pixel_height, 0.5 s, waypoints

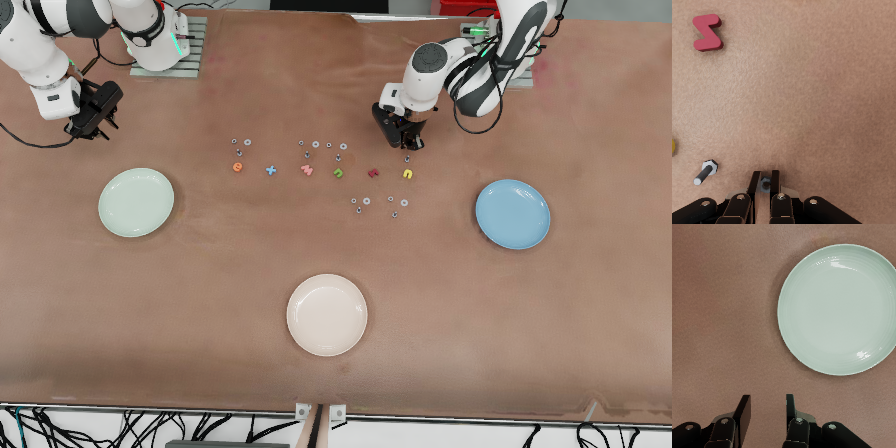R -545 859 520, 1 100 0, -49 0 -87, 32. L 204 1018 579, 0 100 1, -43 -1 90, 12. Camera 1033, 1 95 31, 100 -1 0

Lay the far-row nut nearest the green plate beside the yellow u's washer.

R108130175501500500499 L401145015499499500488
